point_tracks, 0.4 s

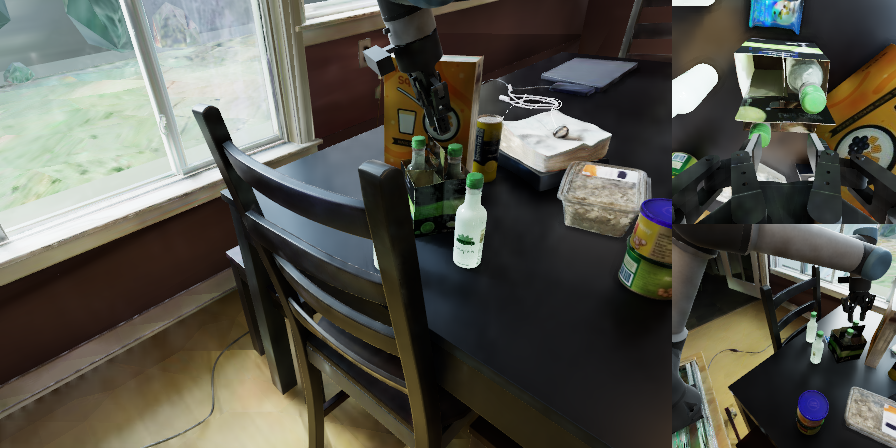R 183 -186 779, 38 76 53, -17 -51 84, 42. Camera 482, -8 -84 -53
0: (419.1, 56.5, 0.715)
1: (444.4, 126.1, 0.753)
2: (431.6, 115.4, 0.805)

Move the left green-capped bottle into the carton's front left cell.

0: (399.4, 58.3, 0.739)
1: (424.8, 125.7, 0.777)
2: (413.6, 115.3, 0.829)
